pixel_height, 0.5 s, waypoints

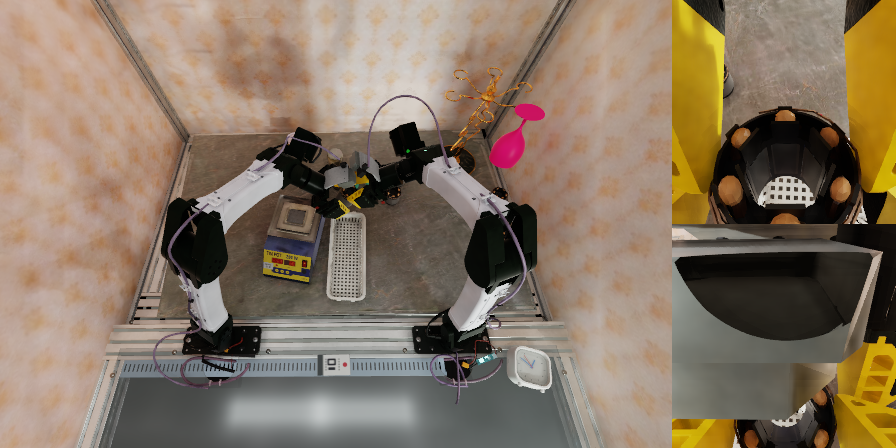R 41 640 457, -86 51 -2, -1 2 100, 50. L 24 673 455, 76 65 0, 0 0 -100, 77. Camera 852, 0 87 49, 100 0 0

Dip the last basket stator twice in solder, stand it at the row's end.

R351190212500500500457 L344197182500498501440
